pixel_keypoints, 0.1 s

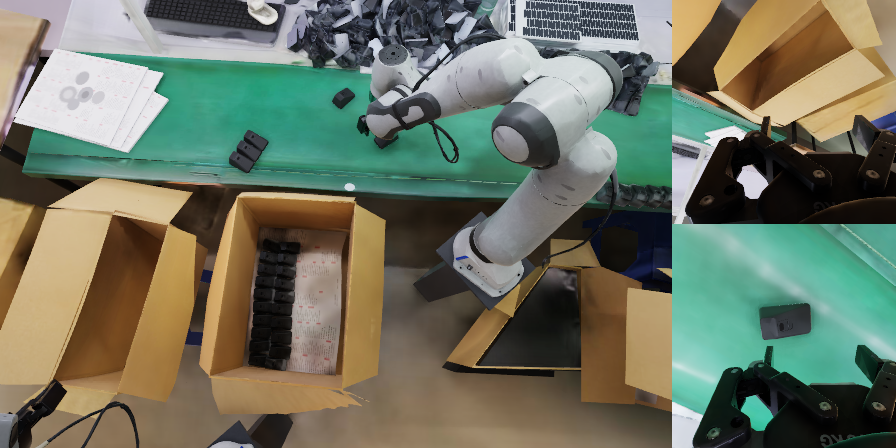R 135 -305 1241, 0 26 96, -87 47 -13, 88. L -562 327 732, -30 -15 94, -78 60 -15, 88. Camera 1198, 0 -26 -97

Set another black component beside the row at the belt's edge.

R557325500566344501539370500
